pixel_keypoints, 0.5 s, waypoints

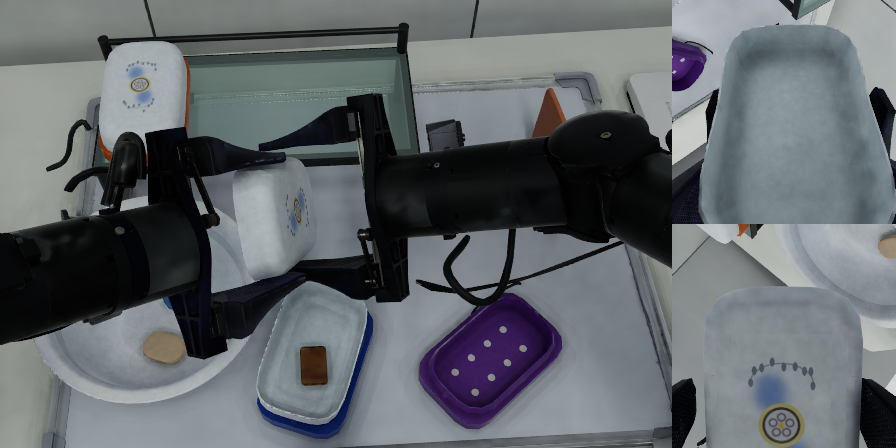R -33 -12 583, -90 8 43, 14 98 13, 84. L -45 -2 543, 73 -21 65, -17 -98 -13, 77. Camera 729, -1 -52 -85

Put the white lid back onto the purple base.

R609455502444389503463565500 L274557501421401503444582500
